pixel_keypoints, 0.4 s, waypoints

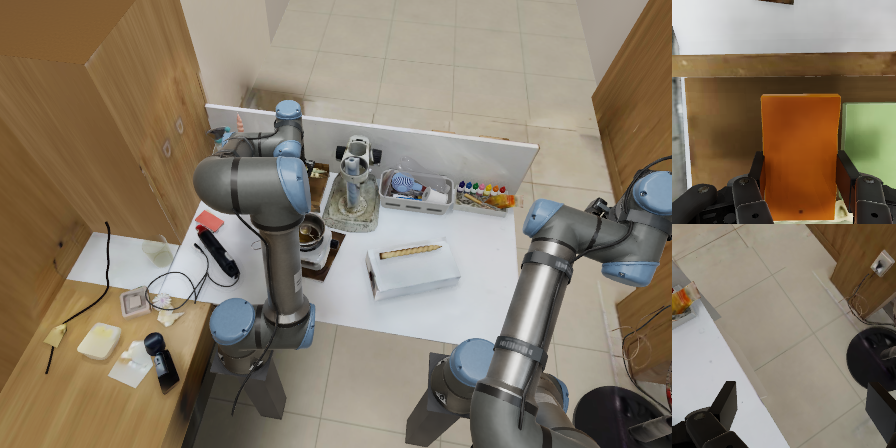R 640 14 1023, 32 21 92, 73 57 -38, 88. L -140 -157 1546, -1 57 82, -98 -15 10, 49. Camera 1265, 0 -57 -82

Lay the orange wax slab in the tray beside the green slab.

R791492500753489501801530499 L458401509456436507465438509
